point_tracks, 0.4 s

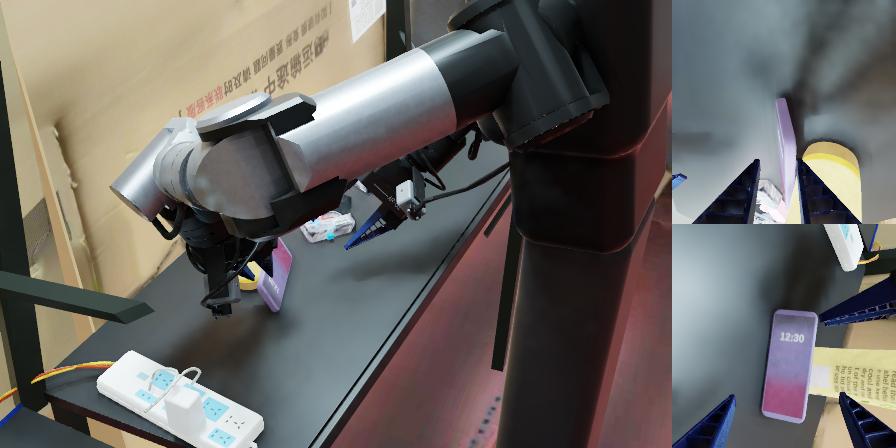R -4 10 1376, -68 72 9, -66 -56 -51, 75. L -110 74 1341, 35 55 76, -94 20 29, 28. Camera 919, 0 -81 -59
0: (388.8, 172.0, 1.365)
1: (354.0, 247.9, 1.400)
2: (312.1, 212.7, 1.352)
10: (223.6, 229.5, 1.251)
11: (245.3, 277.6, 1.348)
12: (275.3, 271.7, 1.334)

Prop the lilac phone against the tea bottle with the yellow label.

0: (388.7, 172.0, 1.365)
1: (354.3, 248.1, 1.400)
2: (311.8, 212.6, 1.352)
10: (213.2, 214.4, 1.227)
11: (236.0, 264.2, 1.325)
12: (266.5, 258.1, 1.311)
